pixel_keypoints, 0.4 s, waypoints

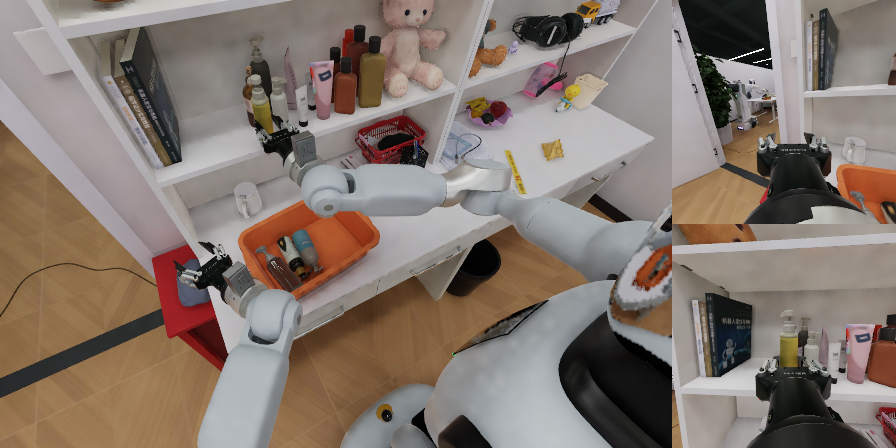R -180 -262 782, -53 -67 52, 85 -42 32, 41. L -351 68 743, -79 -36 50, 61 -58 54, 68. Camera 895, 0 -61 -79

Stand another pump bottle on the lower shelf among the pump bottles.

R443370552420336557426332539 L383576500370524503336562497
